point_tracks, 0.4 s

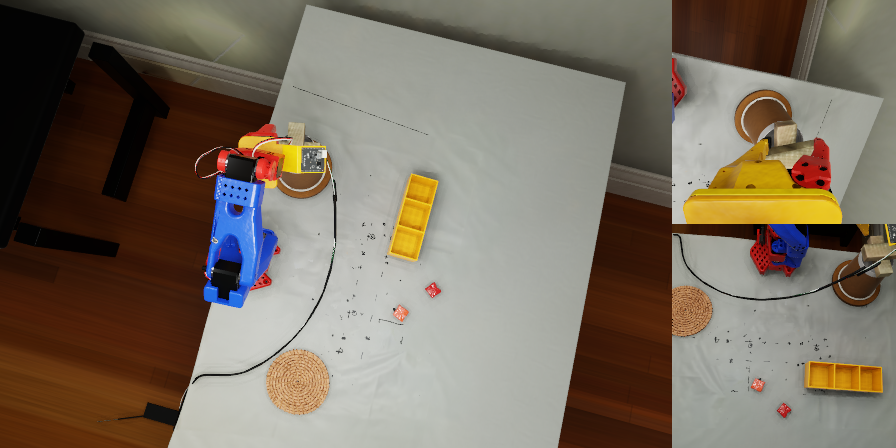R -95 -107 673, 8 -22 97, 3 -98 -22, 43. Camera 800, 0 -14 -99
0: (251.1, 157.9, 0.556)
1: (272.1, 173.1, 0.679)
2: (271.9, 130.4, 0.666)

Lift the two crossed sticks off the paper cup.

0: (260.5, 136.8, 0.578)
1: (275.7, 167.4, 0.698)
2: (276.5, 134.0, 0.697)
